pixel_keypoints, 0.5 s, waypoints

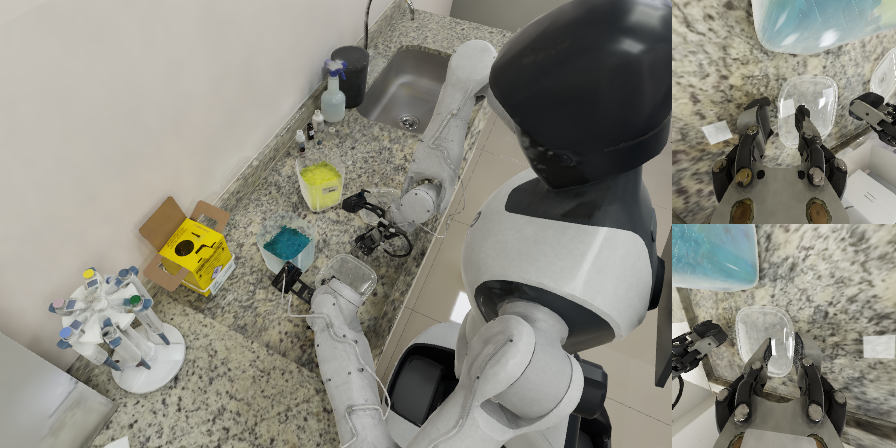R 56 70 1134, -61 48 63, 54 -32 77, 30. L -37 168 1066, -14 0 99, 57 -82 9, 32. Camera 996, 0 -60 -80

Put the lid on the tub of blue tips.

R554511507516546500527536507 L492616502491589500482610503
